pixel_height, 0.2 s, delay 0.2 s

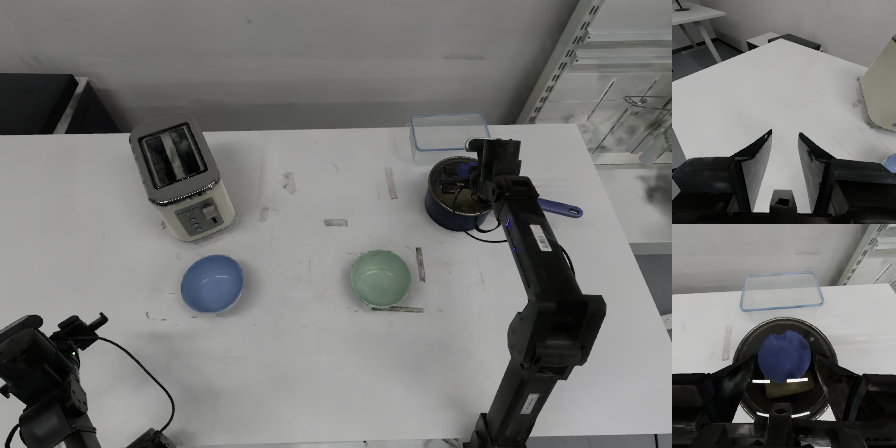R 299 740 555, 2 72 69, 100 0 -3, 77. L -490 703 194, -56 58 59, 73 0 68, 34. Camera 862, 0 86 51, 100 0 0

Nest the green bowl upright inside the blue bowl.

R466188163503494496501 L057332160500500500502
